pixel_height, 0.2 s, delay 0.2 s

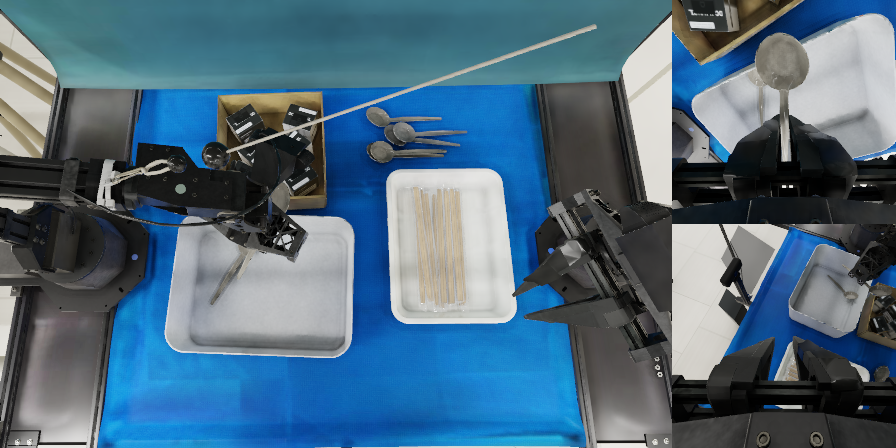R 197 450 41, -68 68 -28, -38 0 93, 20. L -124 656 161, -2 100 3, 90 4 -43, 8. Camera 832, -1 96 26, 100 1 0

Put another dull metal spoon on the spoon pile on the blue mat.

R523304375501501498501 L315195200494426485492
